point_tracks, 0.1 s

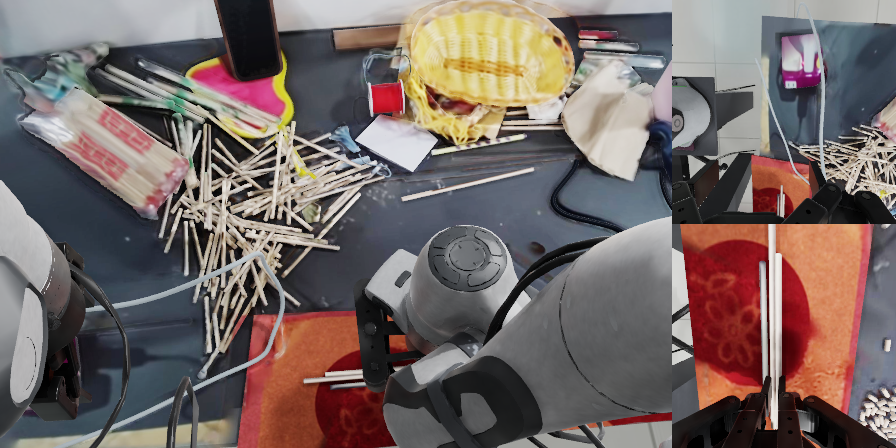R 116 181 1021, 0 43 90, -9 -90 43, 10. L -243 122 772, 1 41 91, -9 -91 41, 88. Camera 1027, 0 -41 -91
0: (438.5, 337.9, 0.912)
1: (429.3, 378.2, 1.014)
2: (426.1, 355.0, 1.027)
10: (39.2, 312.7, 0.663)
11: (84.3, 298.2, 0.794)
12: (79.5, 408.3, 0.750)

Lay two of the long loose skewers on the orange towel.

0: (434.0, 327.4, 0.915)
1: (424.4, 362.6, 1.021)
2: (422.4, 347.2, 1.029)
10: (38.8, 312.9, 0.662)
11: (84.1, 298.2, 0.794)
12: (79.2, 408.4, 0.750)
